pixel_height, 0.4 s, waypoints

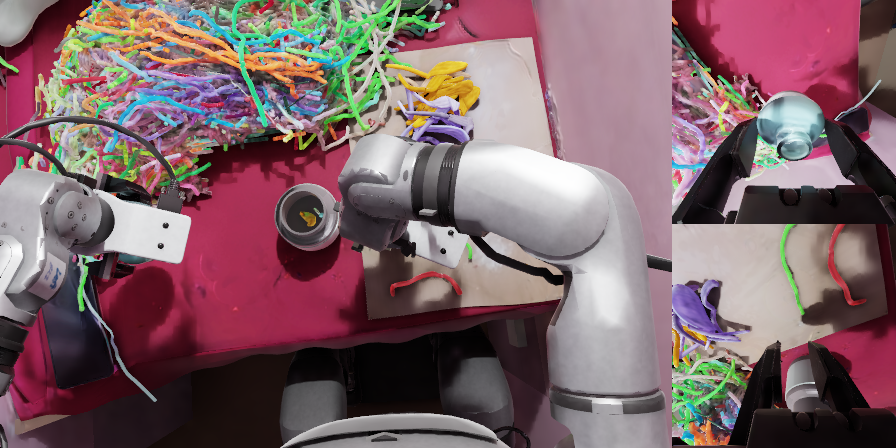R -1 648 89, 7 99 10, -38 12 -92, 27. L -282 585 68, -1 100 -1, -19 -1 -98, 67. Camera 718, -10 99 13, 100 10 0

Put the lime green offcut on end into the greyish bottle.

R417237042477469462500 L137235133500500500487
